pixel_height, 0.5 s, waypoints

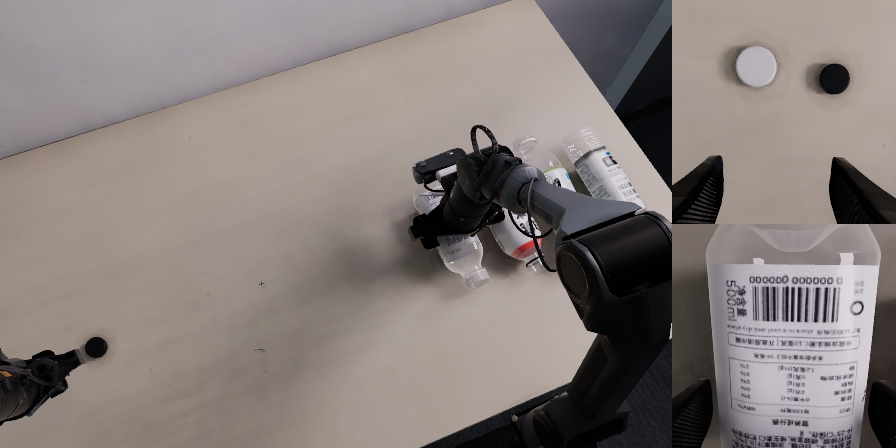R 185 911 423, -3 100 8, 93 -1 37, 84. L -386 812 160, -12 96 27, 87 -2 49, 54. Camera 945, 0 90 43, 100 0 0

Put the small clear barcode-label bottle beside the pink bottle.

R455223063500500500501 L034385132500500500501
